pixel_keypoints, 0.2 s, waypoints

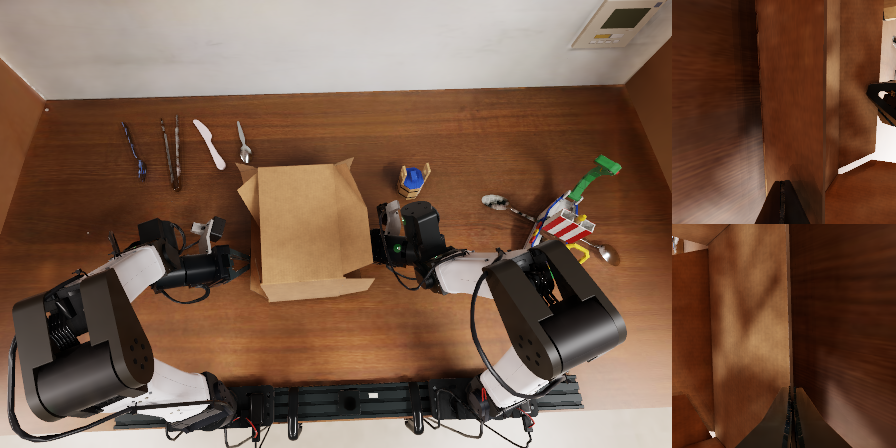R 38 46 800, -79 -6 61, 59 24 77, 3. L -181 81 769, 77 -5 63, 59 -32 -74, 0. Camera 793, 0 -36 -93

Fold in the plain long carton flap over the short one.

R565540499515530503519532496 L370569486430556483426559483
